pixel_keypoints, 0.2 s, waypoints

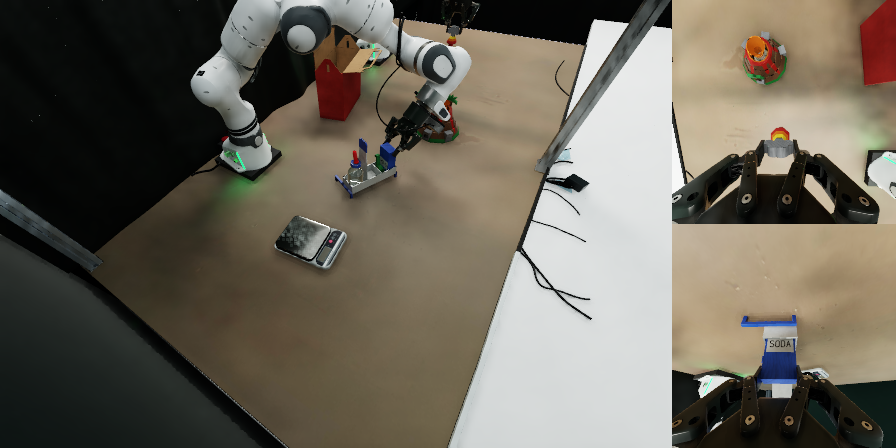R 190 -263 1007, -57 73 38, 50 67 -55, 56. L 480 -786 1152, 6 60 80, -84 -40 36, 49. Camera 771, -6 -60 -80

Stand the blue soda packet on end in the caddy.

R576348505550387494557395515 L626157501614211494621213507
